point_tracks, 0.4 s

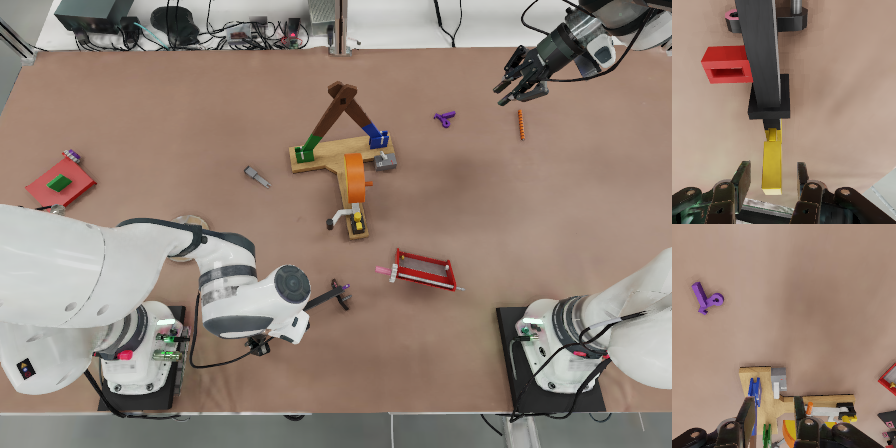R 406 -316 814, -48 39 79, 18 92 -35, 32. L -222 274 824, -43 49 76, 41 86 -32, 40. Camera 934, -1 -35 -94
0: (549.8, 56.4, 0.719)
1: (497.9, 86.8, 0.823)
2: (505.4, 103.5, 0.804)
10: (258.8, 321.8, 0.732)
11: (250.5, 346.2, 0.814)
12: (242.7, 323.1, 0.833)

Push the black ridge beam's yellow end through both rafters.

0: (549.7, 56.3, 0.720)
1: (497.8, 86.7, 0.823)
2: (505.4, 103.5, 0.805)
10: (258.1, 321.8, 0.730)
11: (247.3, 338.0, 0.819)
12: (244.7, 330.3, 0.825)
